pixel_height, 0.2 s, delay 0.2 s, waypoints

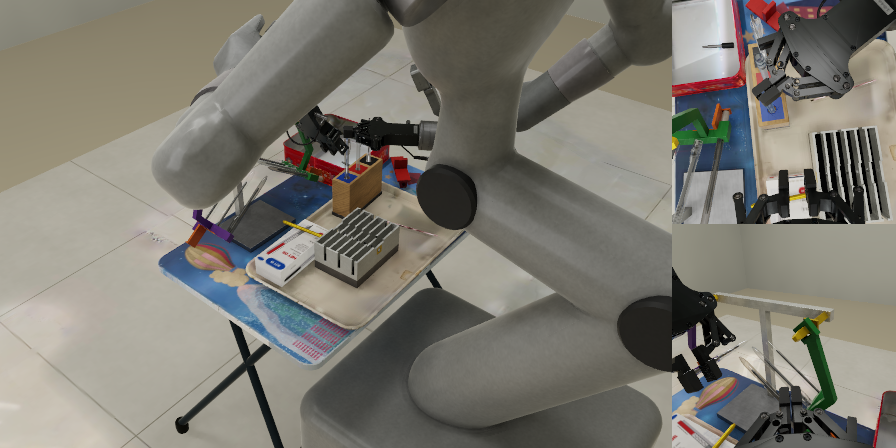R 22 664 1166, -100 0 9, 9 0 100, 1. L -15 650 1090, 33 86 39, 76 0 -65, 13. Camera 860, 0 61 80, 100 0 0

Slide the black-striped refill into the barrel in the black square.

R349131196500502500513 L329146210500499500502
